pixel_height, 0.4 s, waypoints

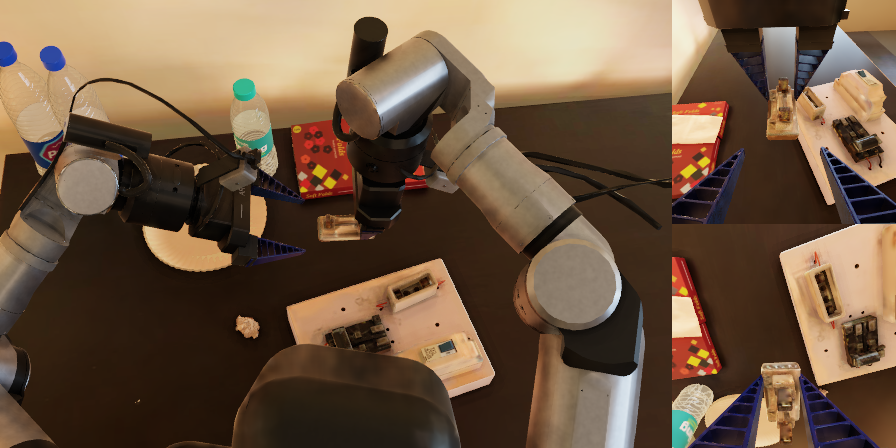R 38 845 480, -3 100 0, 5 0 -100, 36. L -51 842 477, 90 43 3, 3 0 -100, 77. Camera 994, 0 87 49, 100 0 0

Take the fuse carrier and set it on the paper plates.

R362222152500501500464 L300224154500499501499
